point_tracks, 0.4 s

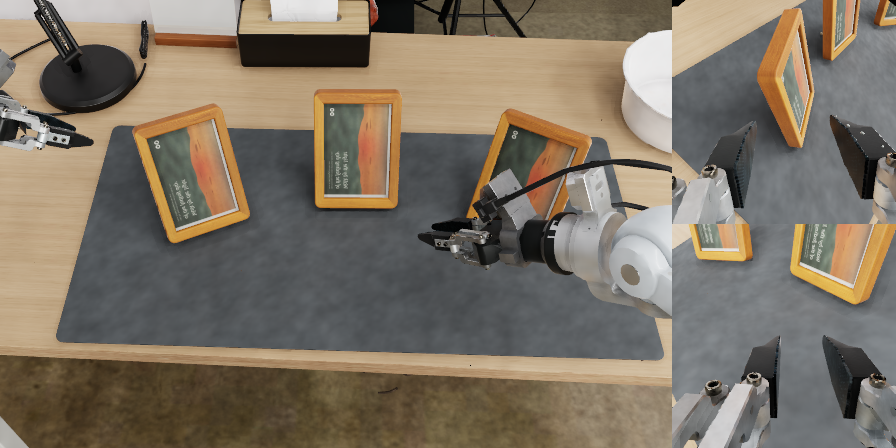R 123 10 929, -70 -6 72, 67 -41 62, 30. L -314 -108 882, 67 10 73, 65 40 -65, 51. Camera 841, 0 -61 -79
0: (514.8, 239.2, 0.844)
1: (420.9, 240.5, 0.914)
2: (443.9, 224.2, 0.945)
10: (-27.3, 113.7, 0.794)
11: (88.4, 144.1, 0.859)
12: (64.0, 125.6, 0.905)

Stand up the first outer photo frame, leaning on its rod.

0: (538.4, 248.4, 0.834)
1: (441.6, 249.5, 0.905)
2: (464.0, 232.6, 0.935)
10: (-41.7, 118.0, 0.776)
11: (77.5, 149.4, 0.840)
12: (53.2, 130.1, 0.887)
